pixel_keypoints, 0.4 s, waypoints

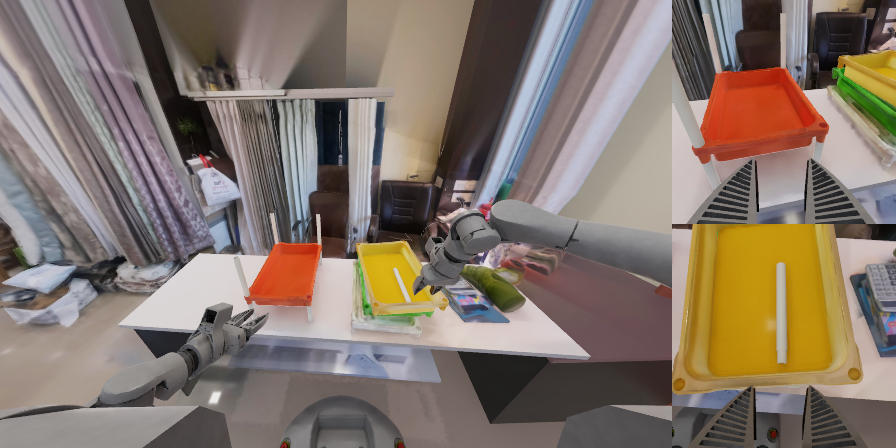R 315 241 676, 1 68 73, 100 0 0, 52. L -264 309 637, 23 6 97, 97 12 -23, 51. Base. Camera 822, 0 -89 -46

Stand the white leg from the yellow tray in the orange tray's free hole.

R600576500577600500597600500 L396662500433640498413632502 B519499500
